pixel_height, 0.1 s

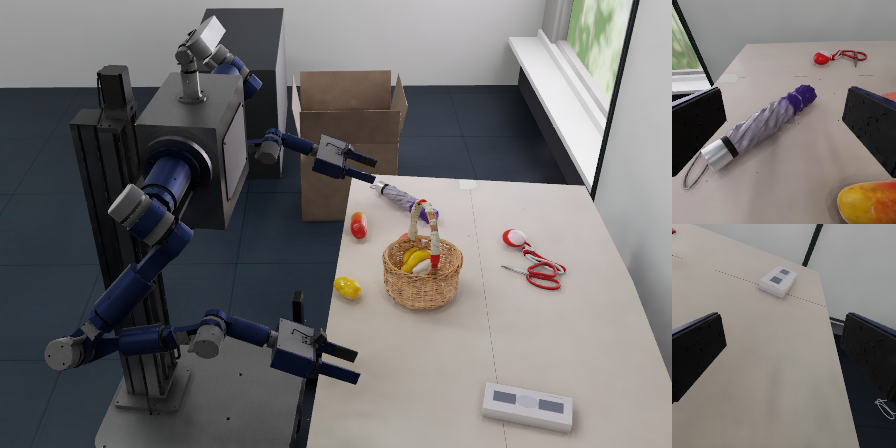R 33 1163 1165, 93 35 -8, 2 -29 -96, 86. L 105 1148 1960, 94 33 -9, -9 0 -100, 86. Camera 1290, 0 56 83, 100 0 0

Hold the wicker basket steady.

R364364109509492503500 L371172138500500500500
